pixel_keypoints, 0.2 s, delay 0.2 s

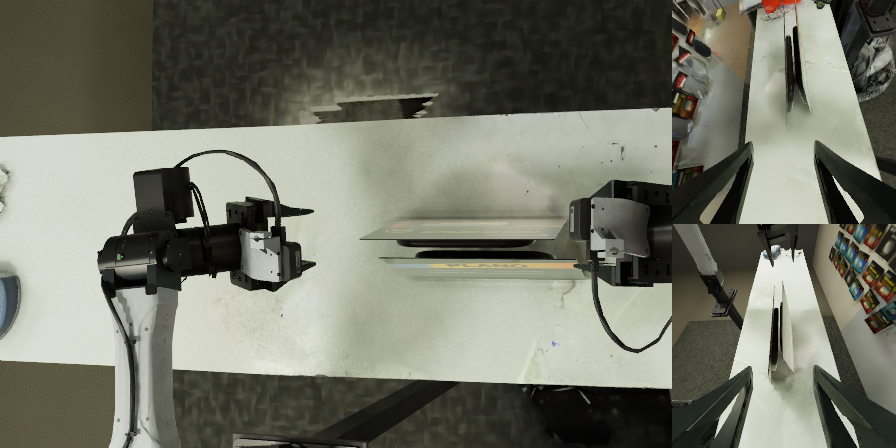R 275 13 1033, -61 5 79, 1 -100 7, 63. L -41 17 1176, 87 -10 47, 4 99 14, 63. Camera 1321, -31 -3 -95

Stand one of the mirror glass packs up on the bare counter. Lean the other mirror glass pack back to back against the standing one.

R852504495757569497757449496 L371539501463576500460473501
